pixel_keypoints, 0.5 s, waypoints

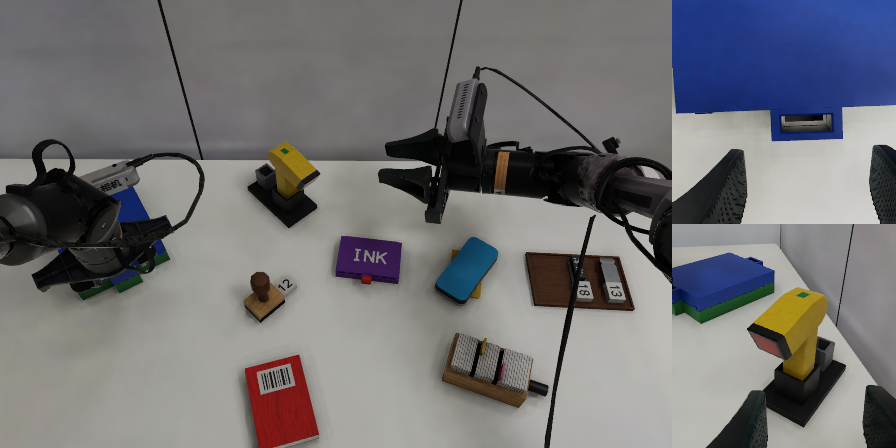R 75 -83 730, -94 -12 32, 27 -82 50, 40. L -292 57 723, -18 33 93, 85 -42 32, 53. Camera 688, 0 -59 -80

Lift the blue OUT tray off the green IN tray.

R646420500550436498560381501 L271538556315554548262593548
